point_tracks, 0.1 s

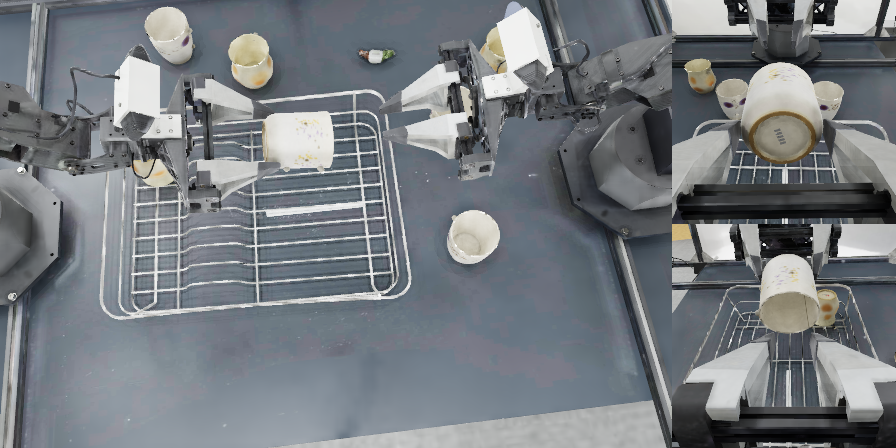R 62 -115 633, -98 14 11, -10 -94 33, 27. L -78 -92 641, 98 -5 22, 12 94 -32, 61. Camera 794, -2 -33 -94
0: (500.8, 102.7, 0.619)
1: (394.3, 139.3, 0.625)
2: (388.8, 102.6, 0.641)
10: (156.0, 144.8, 0.615)
11: (269.8, 175.2, 0.628)
12: (263.9, 111.0, 0.654)

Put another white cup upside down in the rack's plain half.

0: (533.7, 103.4, 0.600)
1: (427.5, 154.3, 0.627)
2: (419.8, 118.0, 0.643)
10: (157.8, 120.8, 0.596)
11: (270.1, 142.6, 0.637)
12: (265.9, 110.9, 0.650)
